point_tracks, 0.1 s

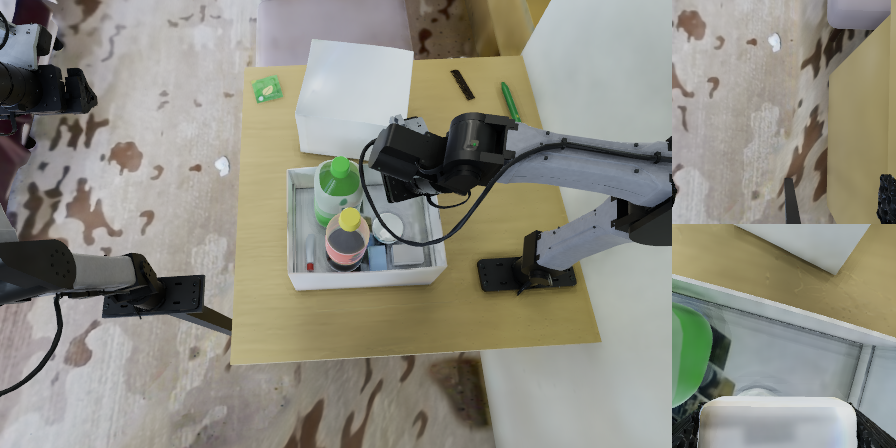R 121 -84 726, -15 -7 99, 96 -26 13, 58. L -455 -206 659, -2 -13 99, 100 -7 1, 94. Camera 841, -1 -35 -94
0: (426.5, 175.1, 0.607)
1: (382.0, 183.9, 0.721)
2: (421.7, 173.4, 0.731)
10: (5.3, 85.4, 0.540)
11: (97.8, 98.7, 0.659)
12: (29.4, 103.3, 0.658)

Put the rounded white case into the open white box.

0: (415.4, 189.7, 0.667)
1: (374.5, 190.6, 0.776)
2: (404.0, 184.3, 0.789)
10: (5.2, 85.4, 0.540)
11: (97.8, 98.7, 0.659)
12: (29.4, 103.3, 0.658)
